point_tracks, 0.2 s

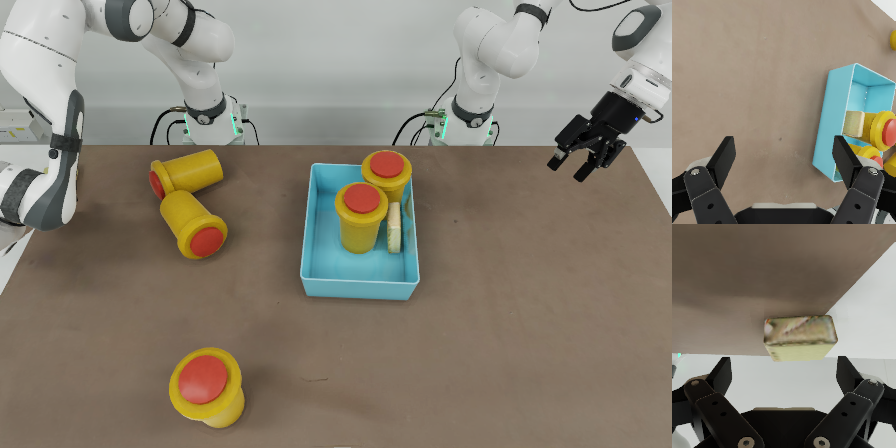R -684 -71 1050, -15 -30 94, -98 13 -12, 88. L 446 -97 856, -46 76 46, -84 -20 -50, 88. Camera 868, 1 -59 -81
0: (26.2, 207.7, 0.937)
1: (75.5, 191.6, 1.056)
2: (28.1, 197.1, 1.043)
10: (609.5, 121.7, 0.800)
11: (547.2, 167.3, 0.828)
12: (578.9, 181.5, 0.883)

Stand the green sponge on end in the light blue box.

0: (23.5, 208.3, 0.936)
1: (72.2, 191.5, 1.056)
2: (24.7, 198.0, 1.042)
10: (610.4, 121.7, 0.797)
11: (546.2, 164.8, 0.824)
12: (576.2, 181.0, 0.881)
